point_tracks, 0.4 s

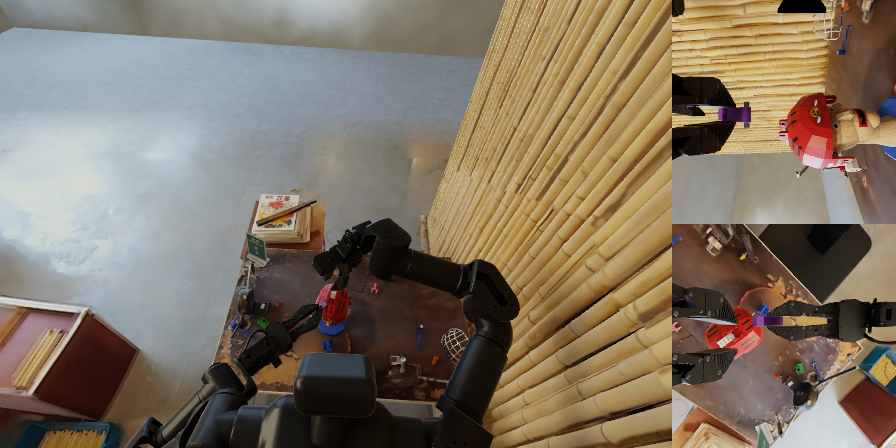R -13 182 1011, -27 63 73, -59 -71 39, 32. L -59 280 1039, 77 -46 44, -63 -62 47, 18. Camera 1261, 2 -66 -75
0: (342.6, 261.0, 0.924)
1: (336.7, 288.4, 1.001)
2: (326.9, 275.5, 1.021)
10: (286.5, 333.4, 0.986)
11: (314.1, 306.5, 1.048)
12: (321.2, 315.1, 1.030)

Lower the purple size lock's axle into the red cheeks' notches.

0: (342.6, 261.1, 0.924)
1: (336.7, 288.4, 1.001)
2: (327.1, 275.7, 1.021)
10: (286.3, 323.4, 0.992)
11: (316.5, 299.6, 1.042)
12: (320.1, 304.5, 1.034)
